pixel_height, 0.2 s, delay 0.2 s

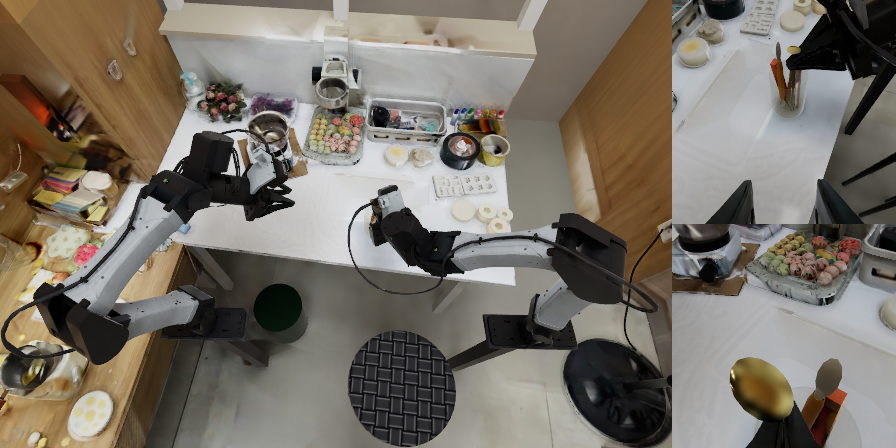R 83 792 450, -39 42 82, 91 1 42, 2. L -118 669 414, 79 57 22, 28 -1 -96, 31. Camera 933, -2 89 46, 100 2 0

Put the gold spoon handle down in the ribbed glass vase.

R374215117499501500498 L287197264500500500501
